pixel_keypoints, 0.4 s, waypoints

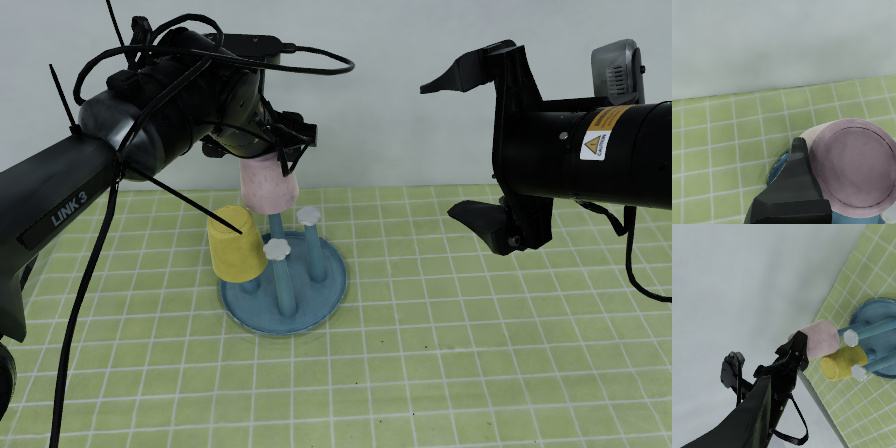R 99 -61 403, -49 -15 86, 28 90 32, 100. L -88 -96 577, 5 4 100, 100 7 -5, 57. Camera 575, -2 -67 -74

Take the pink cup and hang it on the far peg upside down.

R749394500600281501631492502 L409386576447418562419416559
